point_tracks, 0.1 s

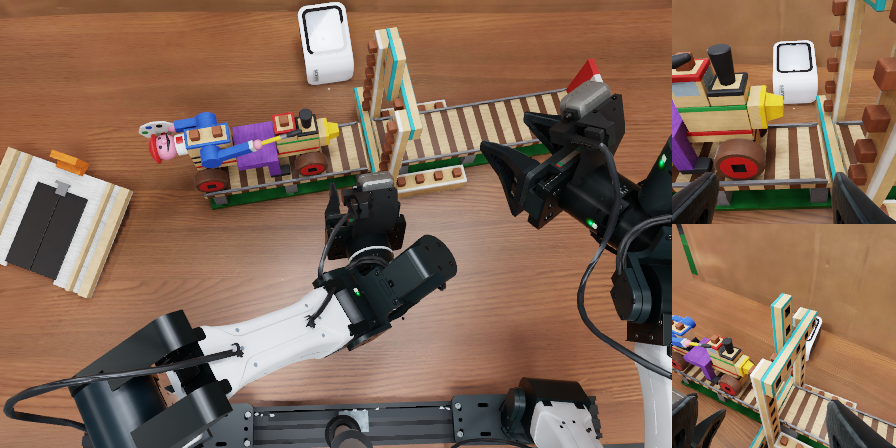R 183 -92 591, -60 -61 52, 79 -54 28, 57. L 23 -47 782, -19 -80 57, 98 -15 12, 52. Camera 910, 1 -31 -95
0: (607.1, 203.7, 0.529)
1: (483.5, 155.5, 0.581)
2: (535.5, 118.6, 0.602)
10: (371.8, 262.7, 0.713)
11: (377.9, 186.7, 0.786)
12: (327.0, 193.9, 0.777)

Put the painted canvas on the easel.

0: (607.1, 203.5, 0.529)
1: (483.3, 155.6, 0.581)
2: (535.6, 118.5, 0.602)
10: (343.6, 267.2, 0.708)
11: (349.6, 194.1, 0.788)
12: (298.1, 199.8, 0.773)
